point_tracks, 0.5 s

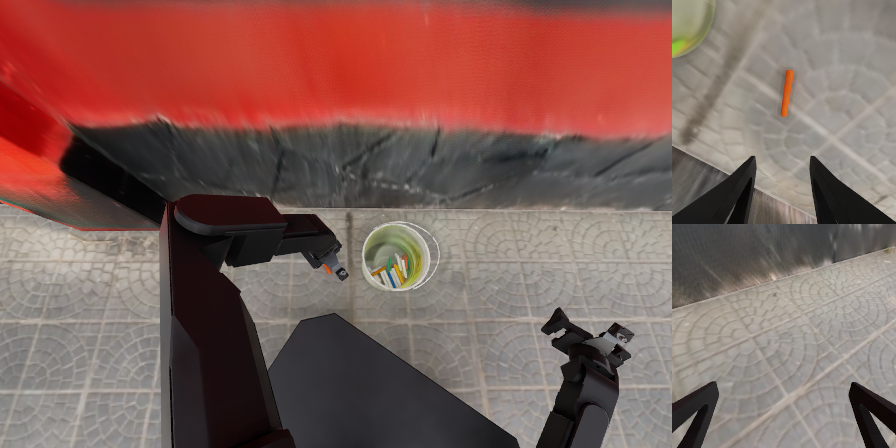R 605 248 662, 53 -45 72, 82 49 -30, 99. L -43 93 827, -3 28 96, -78 60 -20, 42. Base. Camera 950, 2 -31 -95
0: (586.8, 364.0, 0.576)
1: (554.5, 309.9, 0.680)
2: (607.1, 339.0, 0.644)
10: (321.0, 246.3, 0.712)
11: (314.2, 260.3, 0.821)
12: (329.9, 247.8, 0.833)
base: (0.000, 0.000, 0.000)

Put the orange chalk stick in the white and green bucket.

0: (586.8, 363.9, 0.576)
1: (554.5, 309.9, 0.680)
2: (607.1, 339.1, 0.644)
10: (323.9, 252.7, 0.790)
11: (317.1, 264.6, 0.899)
12: (332.9, 254.8, 0.910)
